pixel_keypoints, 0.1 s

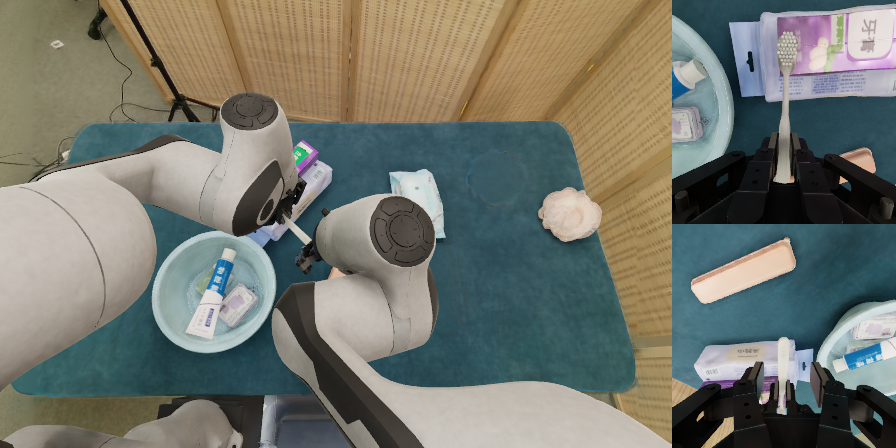R -33 33 661, -30 8 95, -70 66 -27, 42. L -109 -19 748, -1 37 93, 71 -65 27, 10. Camera 854, 0 -37 -93

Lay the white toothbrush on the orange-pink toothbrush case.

R502523500493512499471543501 L439450491452485490444494494
